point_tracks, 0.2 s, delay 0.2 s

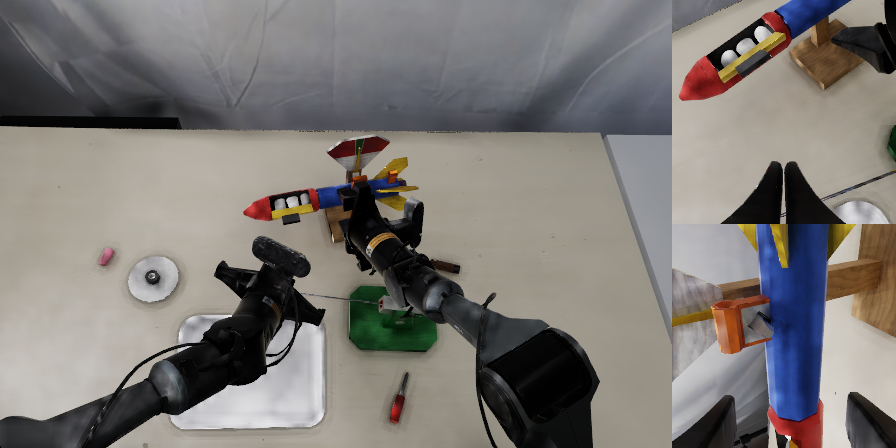R 18 -27 903, -40 -49 77, 4 83 55, 57. L -85 76 797, 12 -30 95, 90 44 3, 0. Camera 926, 4 -48 -88
0: (378.3, 244.1, 0.810)
1: (345.8, 189.2, 0.882)
2: (347.2, 226.6, 0.924)
10: (261.4, 308.5, 0.683)
11: (287.1, 276.3, 0.797)
12: (275.5, 270.6, 0.796)

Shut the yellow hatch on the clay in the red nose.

0: (378.3, 245.1, 0.814)
1: (345.8, 190.3, 0.885)
2: (347.5, 227.6, 0.928)
10: (264.0, 286.8, 0.712)
11: (290.7, 257.1, 0.824)
12: (278.5, 254.8, 0.826)
